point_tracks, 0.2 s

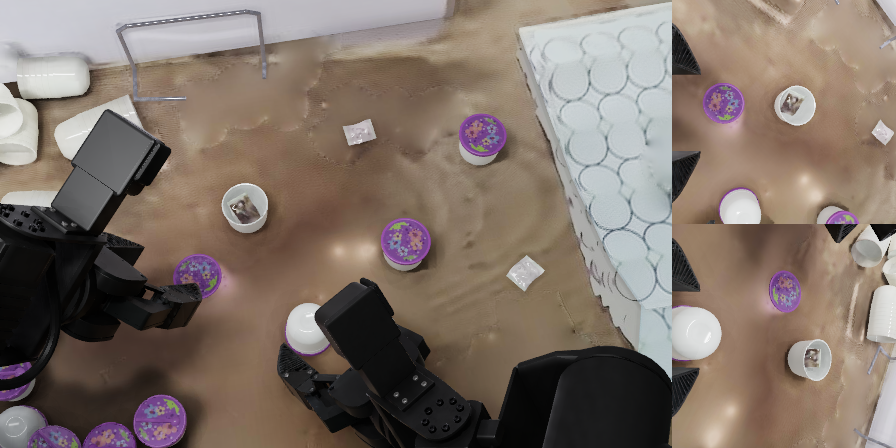R -13 100 813, -45 -23 86, 77 -59 25, 57. L -153 46 756, 24 3 97, 82 53 -22, 58. Camera 828, 0 -39 -92
0: (386.6, 382.1, 0.710)
1: (289.2, 357.7, 0.803)
2: (353.2, 306.5, 0.822)
10: (87.1, 281.4, 0.640)
11: (194.5, 302.2, 0.748)
12: (124.8, 252.8, 0.765)

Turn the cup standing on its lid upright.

0: (379.2, 379.0, 0.717)
1: (282.8, 355.6, 0.810)
2: (347.1, 304.1, 0.829)
10: (86.9, 281.4, 0.640)
11: (194.3, 302.1, 0.747)
12: (124.6, 252.7, 0.765)
